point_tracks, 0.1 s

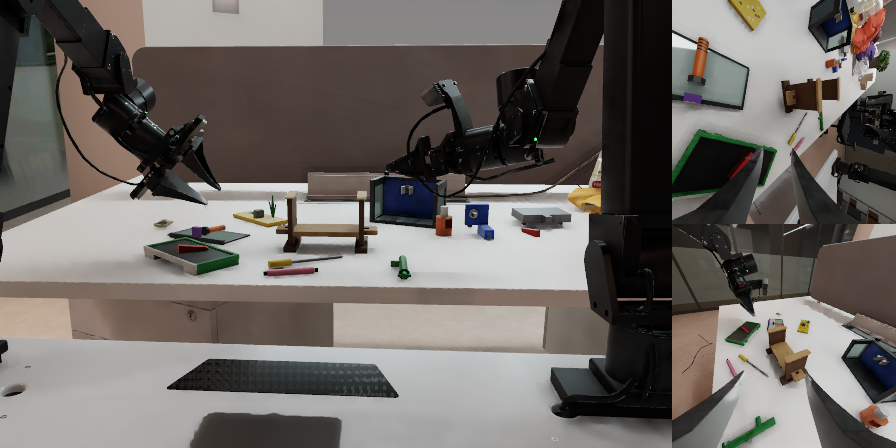R 100 -87 868, -85 11 52, 50 -18 85, 67. L -199 -51 928, 73 63 29, 69 -64 -35, 31. Camera 264, 0 -97 -23
0: (486.3, 148.8, 0.805)
1: (392.3, 166.3, 0.831)
2: (416.7, 160.7, 0.904)
10: (143.4, 139.2, 0.894)
11: (217.2, 180.0, 0.919)
12: (196.9, 201.8, 0.937)

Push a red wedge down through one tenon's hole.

0: (489.8, 141.8, 0.785)
1: (393.3, 153.0, 0.820)
2: (423.2, 149.7, 0.891)
10: (129.9, 129.8, 0.873)
11: (201.4, 177.0, 0.915)
12: (179.5, 199.0, 0.907)
